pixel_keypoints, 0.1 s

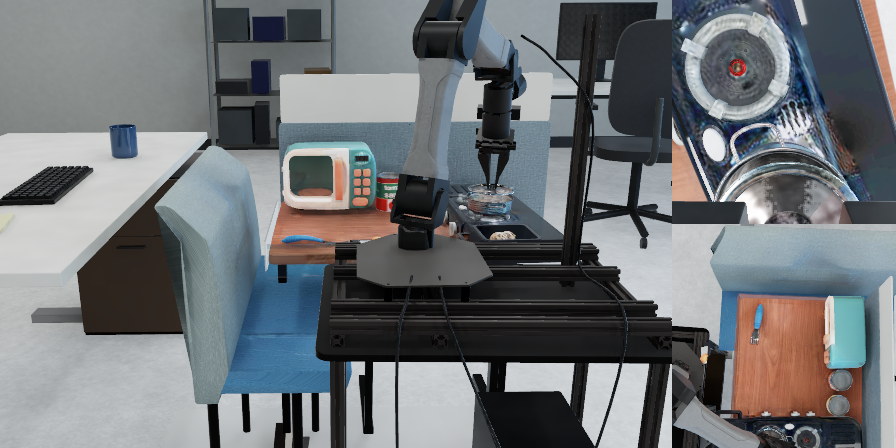R 323 -85 1436, 6 88 47, 96 8 -26, 11. Camera 446, 0 -96 -29

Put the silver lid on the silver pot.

R659360501651440501660441503
